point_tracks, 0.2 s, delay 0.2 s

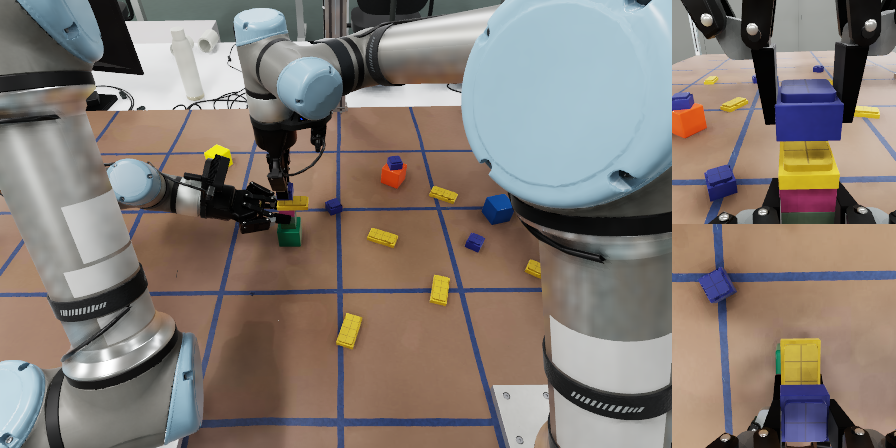R -106 -71 789, 1 69 72, 1 72 -69, 32. L -105 -23 838, 97 16 20, 2 73 -69, 32. Camera 668, -1 -69 -72
0: (276.3, 138.2, 0.702)
1: (284.4, 180.8, 0.807)
2: (282.3, 197.6, 0.771)
10: (229.7, 203.4, 0.814)
11: (286.0, 222.0, 0.820)
12: (287.7, 204.8, 0.856)

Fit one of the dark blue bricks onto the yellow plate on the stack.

0: (275.7, 142.9, 0.709)
1: (283.2, 189.5, 0.802)
2: (282.4, 196.0, 0.788)
10: (229.7, 203.4, 0.814)
11: (286.5, 216.5, 0.831)
12: (287.2, 209.8, 0.845)
